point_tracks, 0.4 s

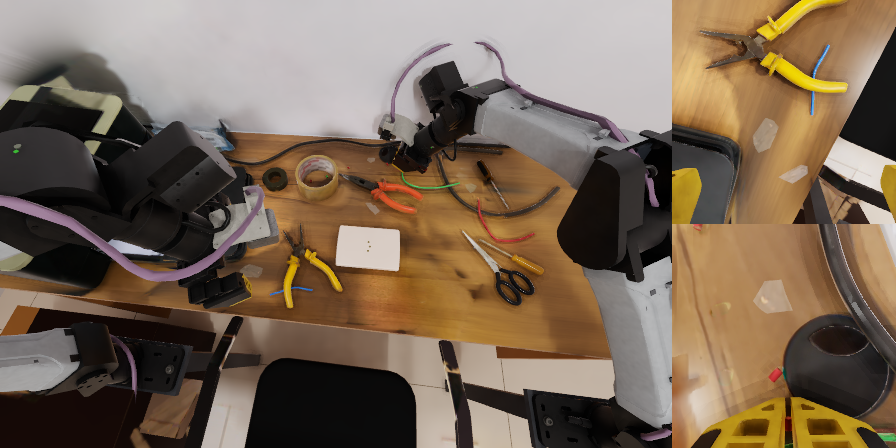R 145 -147 660, -43 22 87, 38 -84 40, 3. L -151 50 428, 28 35 89, 32 84 -43, 94. Camera 552, -5 -43 -90
0: (435.1, 137.0, 0.555)
1: (396.0, 165.5, 0.656)
2: (398.8, 158.3, 0.665)
10: (175.6, 231.3, 0.321)
11: (244.6, 291.8, 0.404)
12: (232.1, 225.2, 0.453)

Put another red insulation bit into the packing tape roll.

0: (439.8, 119.9, 0.503)
1: (394.7, 147.9, 0.605)
2: (397.6, 140.9, 0.611)
10: (175.5, 231.3, 0.321)
11: (244.6, 291.9, 0.404)
12: (232.0, 225.1, 0.453)
